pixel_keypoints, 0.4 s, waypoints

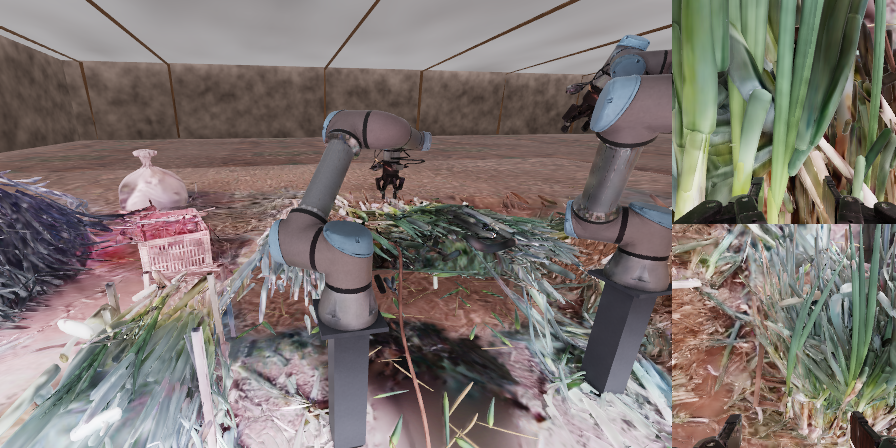R 887 -348 1243, -10 67 73, -97 9 -22, 88. L 249 -127 1566, -2 95 31, -96 7 -26, 53. Camera 628, 0 -95 -32

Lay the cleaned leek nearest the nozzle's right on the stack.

L555423503546462503560461503
